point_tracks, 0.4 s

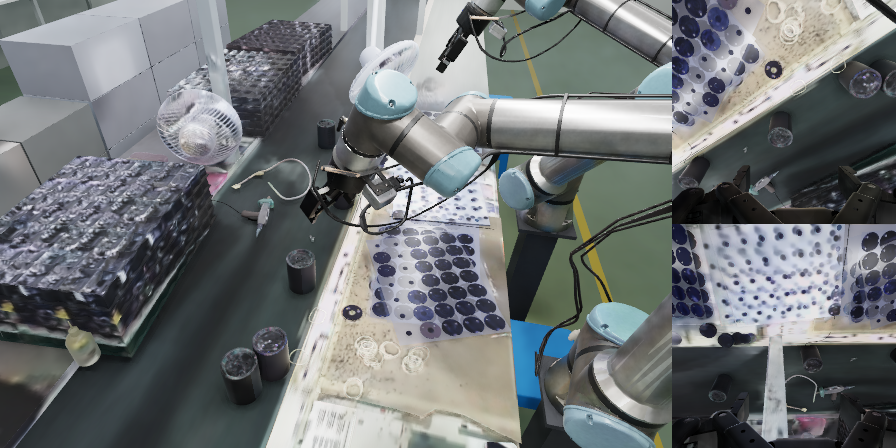R 287 -436 1210, -47 63 62, -24 59 -77, 88. L -13 -28 843, -28 48 83, -76 42 -49, 88. Camera 812, 0 -79 -61
0: (468.1, 27.0, 1.135)
1: (440.8, 60.6, 1.252)
2: (438.4, 72.5, 1.168)
10: (347.8, 173.9, 0.743)
11: (306.9, 221.1, 0.816)
12: (349.9, 198.6, 0.870)

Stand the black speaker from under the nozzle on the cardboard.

10: (306.1, 212.4, 0.890)
11: (280.7, 235.7, 0.993)
12: (326.7, 226.8, 1.011)
